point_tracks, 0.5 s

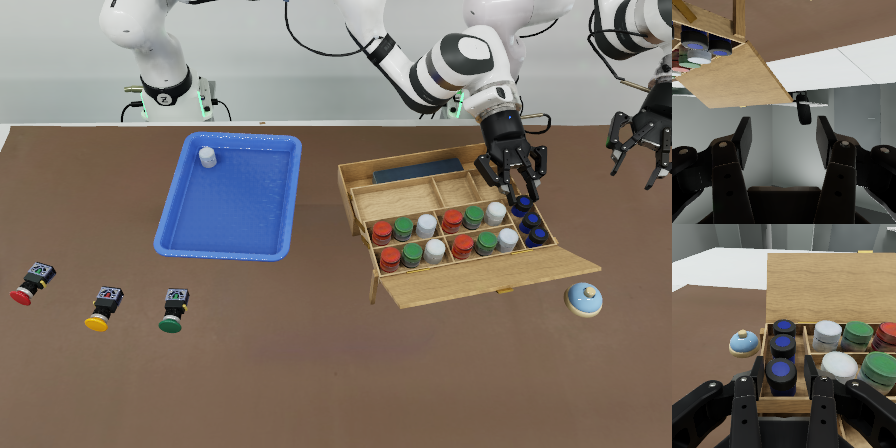R 344 -48 959, 19 95 -25, -98 16 -13, 41. L 494 -79 867, -50 86 -11, 84 45 -31, 53. Camera 873, 1 -58 -81
0: (505.0, 138.6, 0.989)
1: (538.2, 195.2, 0.963)
2: (507.2, 200.3, 0.955)
10: (663.5, 116.0, 0.880)
11: (655.3, 185.9, 0.856)
12: (610.5, 167.5, 0.879)

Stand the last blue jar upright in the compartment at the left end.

0: (497.5, 100.2, 0.936)
1: (535.6, 158.4, 0.911)
2: (496.7, 164.6, 0.901)
10: (663.4, 115.9, 0.880)
11: (655.2, 185.7, 0.856)
12: (610.4, 167.3, 0.879)
